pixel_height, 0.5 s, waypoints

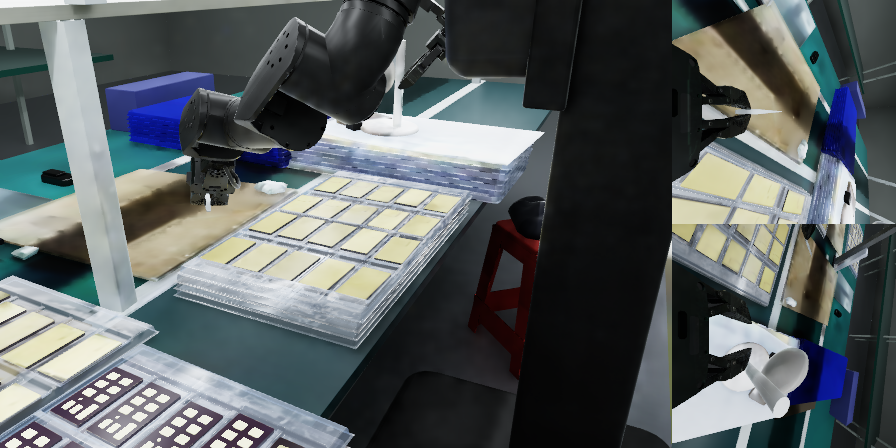R 172 264 1560, -64 76 15, 19 -4 98, 50. L -256 420 1115, -25 65 72, 97 12 23, 10. Camera 516, 0 39 92, 100 0 0

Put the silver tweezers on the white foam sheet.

R383113210508452510499 L265178132496553524490
